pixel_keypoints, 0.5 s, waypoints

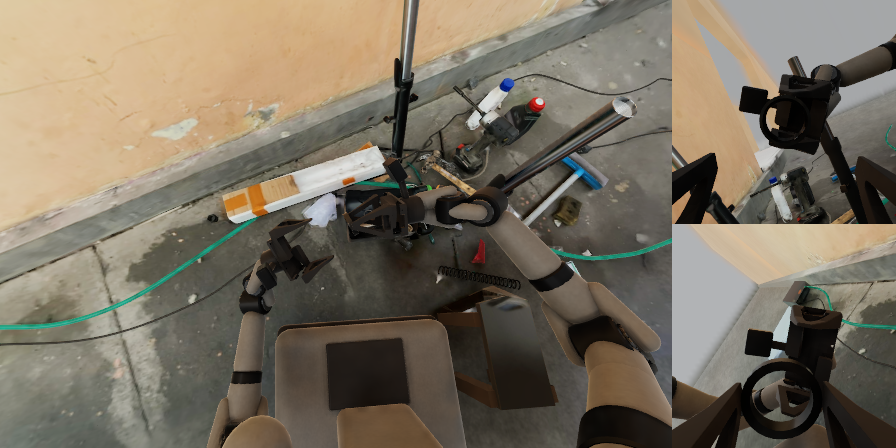R 39 -7 539, -98 19 -8, -14 -34 93, 50. L -37 35 561, 85 -40 -34, 48 85 20, 89. Camera 946, 4 -29 -96

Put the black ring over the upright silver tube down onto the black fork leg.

R616447352550472445549464378 L419580475476584476448514472
